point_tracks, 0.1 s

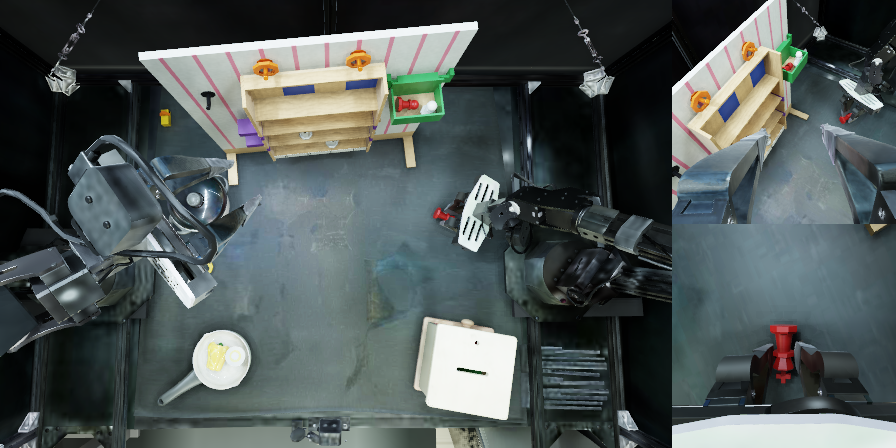R 243 -14 847, -29 11 95, 41 -88 23, 18. L -100 -40 402, 70 -50 50, 61 79 -6, 39. Camera 855, 1 -11 -99
0: (485.5, 209.4, 0.733)
1: (446.1, 225.4, 0.843)
2: (452.1, 209.9, 0.852)
10: (123.2, 247.8, 0.342)
11: (255.4, 207.9, 0.400)
12: (221.1, 162.5, 0.404)

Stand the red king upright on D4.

0: (485.9, 209.5, 0.735)
1: (448.2, 222.1, 0.847)
2: (451.4, 213.9, 0.852)
10: (123.2, 247.8, 0.342)
11: (255.5, 208.0, 0.400)
12: (221.1, 162.4, 0.404)
